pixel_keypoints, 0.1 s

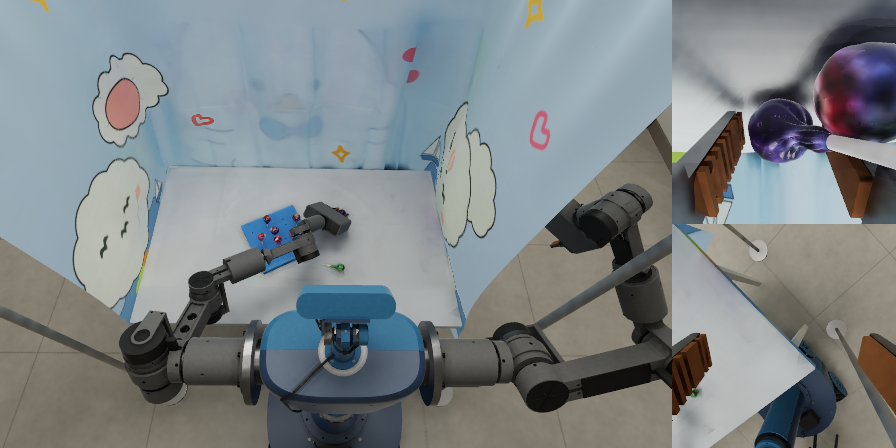R 504 22 979, -3 22 98, 70 70 -14, 68. L 19 -39 1424, 43 -19 88, -81 -51 28, 36. Camera 1229, 2 -50 -86

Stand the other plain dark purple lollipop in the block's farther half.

R735497500 L490493501502481498509487503
